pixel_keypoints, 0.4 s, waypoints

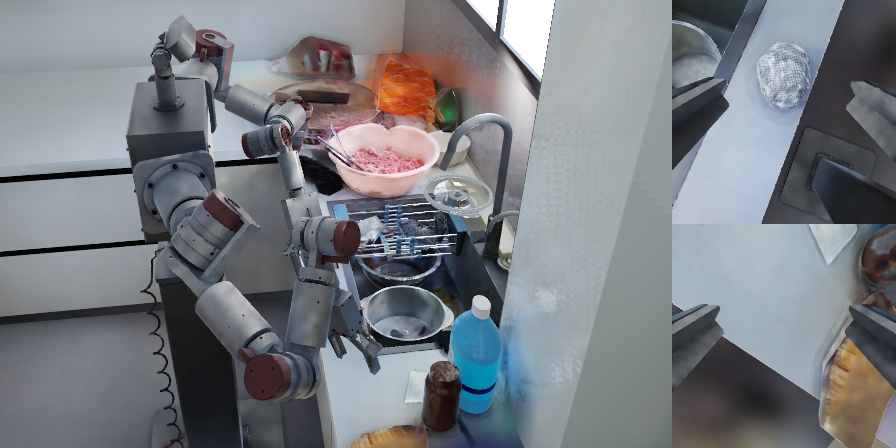R 48 290 1524, 29 78 56, 71 21 -67, 82. L -42 126 1803, 25 96 9, -88 27 -39, 80. Camera 1405, 0 -83 -56

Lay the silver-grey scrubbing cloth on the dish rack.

R506648500506696500541721500 L479543505472623504510603505
